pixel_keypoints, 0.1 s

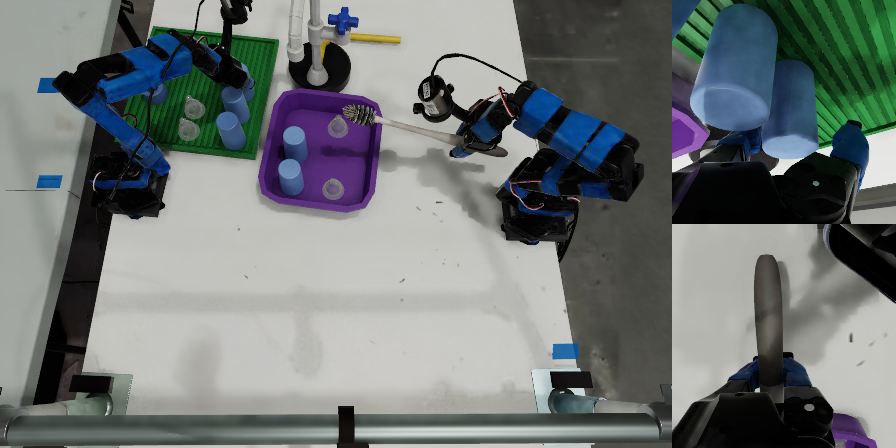R 202 -123 682, -20 17 96, -16 97 -20, 11. L -170 -264 736, 31 -6 95, -74 -64 21, 52. Camera 672, 2 -33 -94

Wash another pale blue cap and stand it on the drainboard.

R663345500622381498620398502 L360235460390252467421290465
